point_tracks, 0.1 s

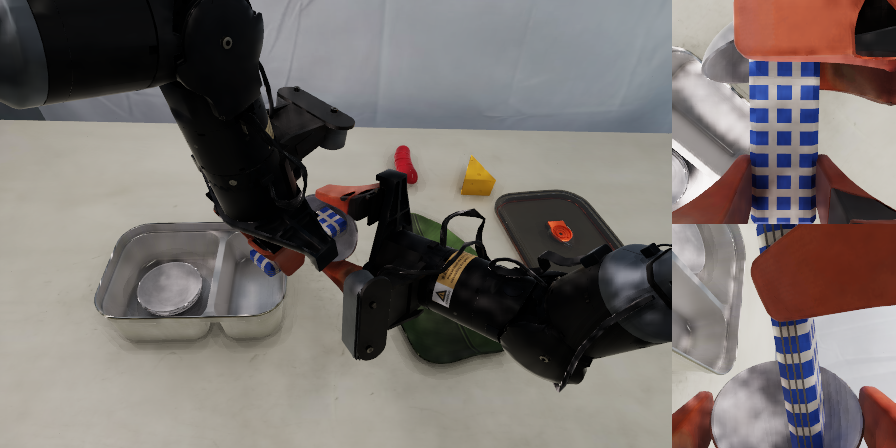R -5 8 467, -75 -32 58, 0 -88 -48, 77. L -53 23 425, 12 60 79, 69 52 -50, 33. Camera 485, 2 -71 -70
0: (433.0, 276.1, 0.398)
1: (331.3, 270.7, 0.490)
2: (330.9, 188.1, 0.444)
10: (242.1, 156.1, 0.330)
11: (297.3, 264.2, 0.411)
12: (261.5, 233.4, 0.438)

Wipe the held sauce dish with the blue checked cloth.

0: (432.7, 276.1, 0.397)
1: (330.7, 265.5, 0.487)
2: (330.5, 193.3, 0.446)
10: (242.4, 156.4, 0.333)
11: (292.6, 259.3, 0.418)
12: (265.9, 236.7, 0.438)
